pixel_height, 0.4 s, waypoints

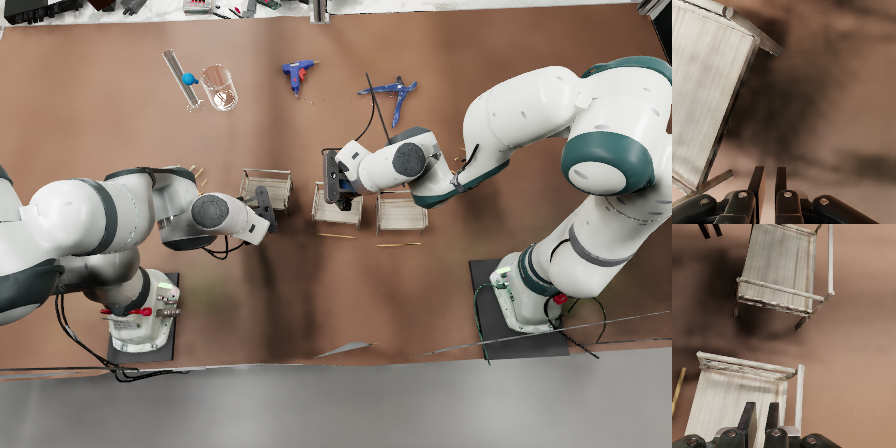R -8 1018 462, -44 87 20, -2 -24 97, 11. L -239 1086 396, 3 96 28, 29 26 -92, 11. Camera 1145, 0 94 34, 100 0 0

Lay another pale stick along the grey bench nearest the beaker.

R307149144483482514509 L204211060475454513500
